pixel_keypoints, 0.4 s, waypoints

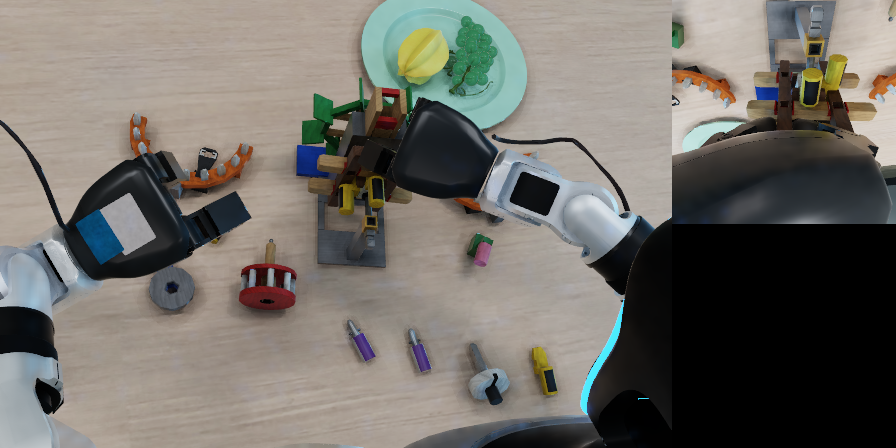R 72 -69 703, -22 1 98, -97 -9 -21, 12, tips -32 76 131, -33 94 124, -59 42 53. L -114 -5 588, 42 -1 91, 88 -23 -41, 26, tips 25 66 118, 25 100 120, 54 44 49. Camera 728, 19 -41 -89

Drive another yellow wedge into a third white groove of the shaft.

R607382500588408503543401497t499497501i499502501 L277492500398483498351502502t500500500i500499500
